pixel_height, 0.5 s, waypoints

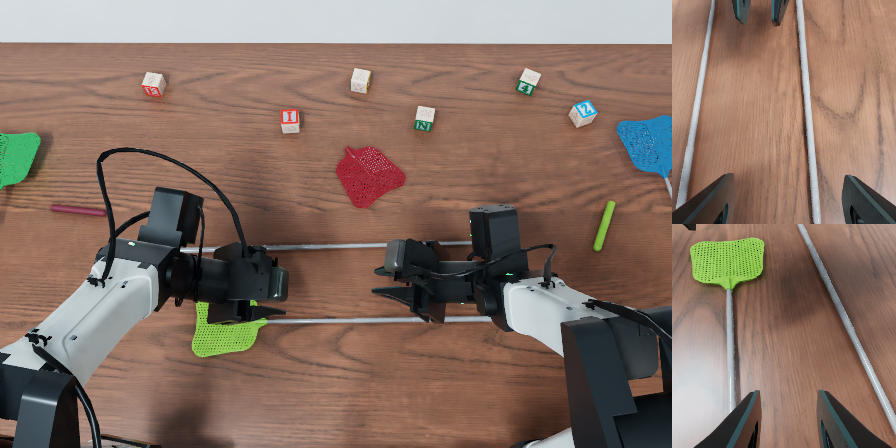R 53 810 267, -87 47 16, 16 -5 99, 29. L -95 787 244, 75 66 5, -3 10 -99, 52. Camera 893, -2 91 41, 100 2 0

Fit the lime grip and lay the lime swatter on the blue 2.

R422282069492536497501 L320309082491496505483
